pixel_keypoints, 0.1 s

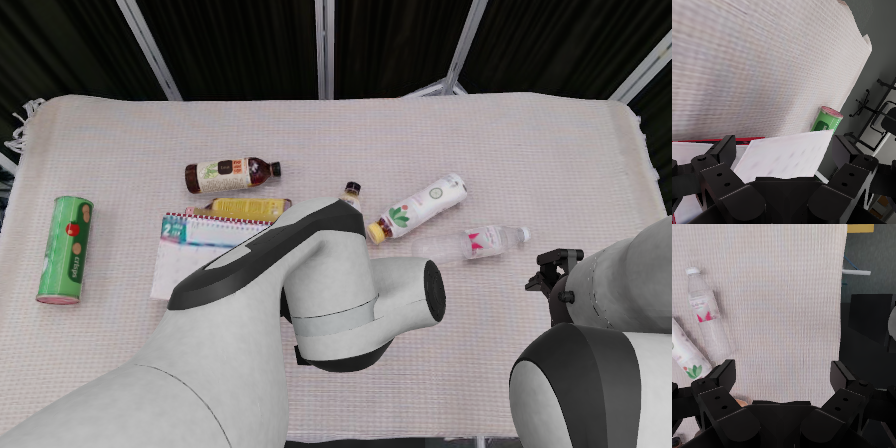R 245 122 538, 0 34 94, -5 94 -34, 85. L -135 126 706, -75 16 64, -63 11 -77, 85. Camera 856, 0 -37 -93

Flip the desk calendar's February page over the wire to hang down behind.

L475591447385610426435588445
